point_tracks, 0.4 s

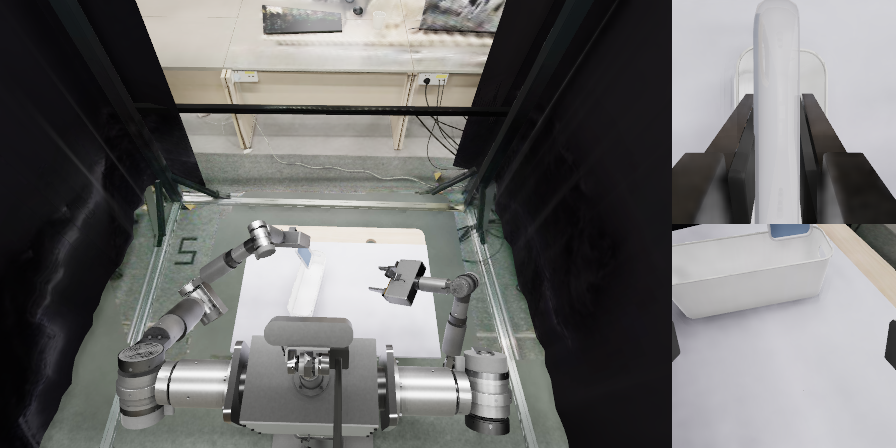R 145 192 1287, -74 1 67, 44 -74 50, 80. L -137 81 1380, 34 24 91, 94 1 -35, 11. Camera 1419, 1 -55 -83
0: (407.0, 282.0, 1.206)
1: (371.6, 290.6, 1.262)
2: (382.7, 267.3, 1.312)
10: (285.0, 239.3, 1.271)
11: (303.5, 245.7, 1.375)
12: (296.2, 245.4, 1.386)

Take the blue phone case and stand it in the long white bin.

0: (407.0, 282.1, 1.206)
1: (371.6, 290.6, 1.262)
2: (382.7, 267.3, 1.312)
10: (288.0, 249.1, 1.329)
11: (304.4, 254.7, 1.434)
12: (299.8, 254.5, 1.442)
